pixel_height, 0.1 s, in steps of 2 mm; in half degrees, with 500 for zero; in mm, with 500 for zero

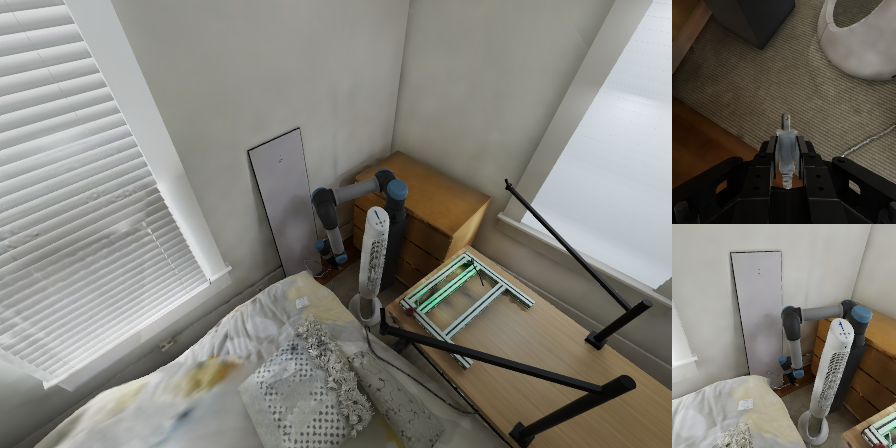R 10 1899 1410, 44 90 1, -29 15 -95, 16. Camera 2120, 0 72 70, 100 0 0

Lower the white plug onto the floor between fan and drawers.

R349269071493480487484
